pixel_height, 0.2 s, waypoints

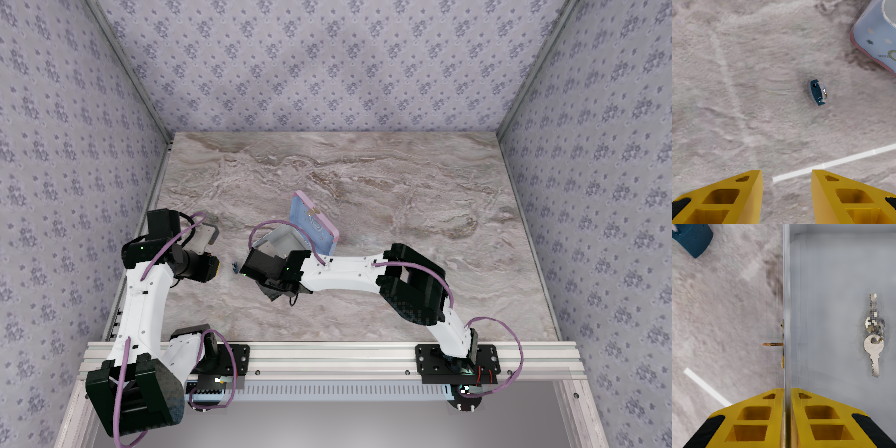R -158 892 357, -30 88 38, 78 0 63, 2. L -321 827 364, 11 93 34, 96 -1 -28, 25. Camera 945, 0 86 50, 100 0 0

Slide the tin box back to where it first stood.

R275278053500500500498 L206265119500500500501
